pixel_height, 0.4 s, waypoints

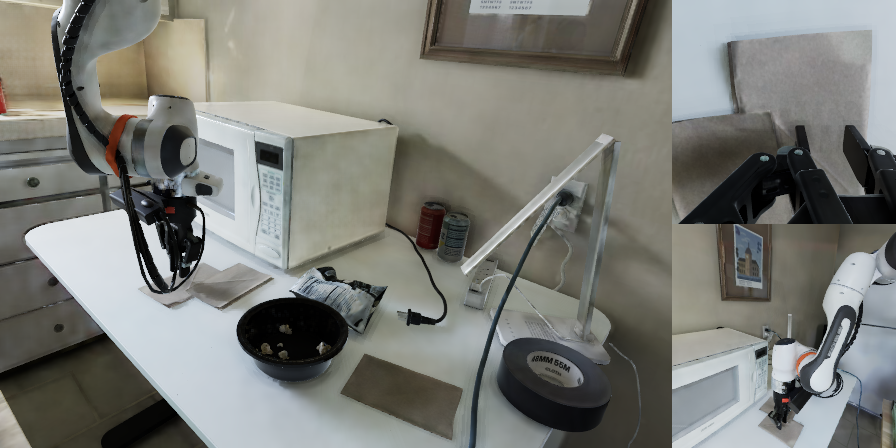R -292 435 778, -1 100 -1, -76 0 65, 32. Camera 471, 3 37 93, 100 -8 0

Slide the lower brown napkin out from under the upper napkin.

R181268035499500499500
